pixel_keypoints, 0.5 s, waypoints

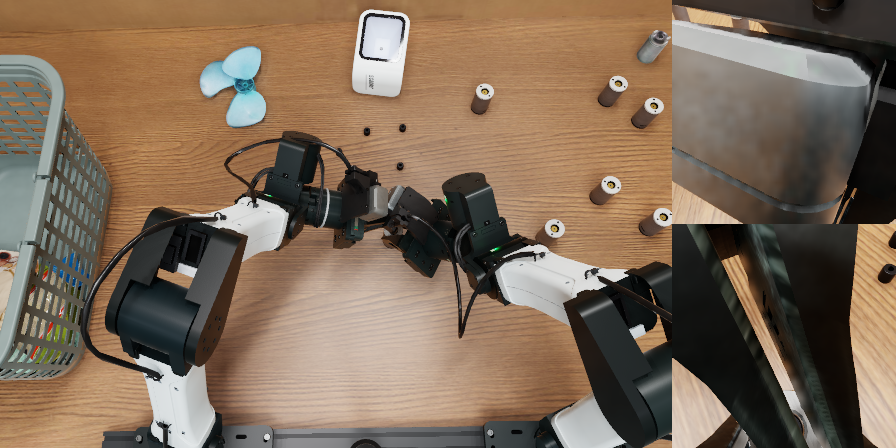R 91 12 902, -62 -11 78, 48 -83 27, 30. L 91 -6 864, 96 15 26, -6 95 -32, 3. Camera 902, -4 -33 -94

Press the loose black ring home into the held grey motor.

R616527500552526502562497498 L483488518557514521557497520
